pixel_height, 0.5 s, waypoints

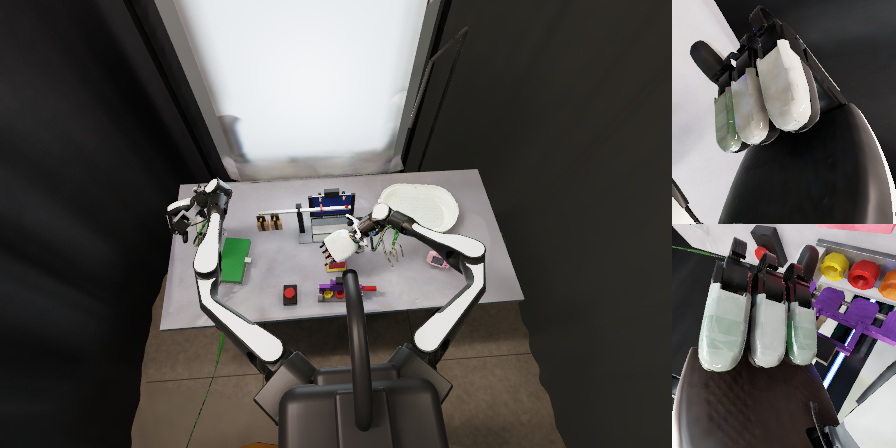R 31 1119 519, 9 99 -13, 94 -3 35, 79, tips 30 123 74, 33 21 84, 25 72 2, 41 69 -11, 56 66 -23. L -486 1054 536, 10 90 -43, -90 27 34, 36, tips 28 -104 74, 31 -47 81, 11 -76 7, 25 -76 -5, 40 -76 -18. Camera 1219, 1 87 50, 100 -1 0

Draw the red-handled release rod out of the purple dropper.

R365263116548434500469t502486500i502511498 L191241165500500500505t500501500i500499500
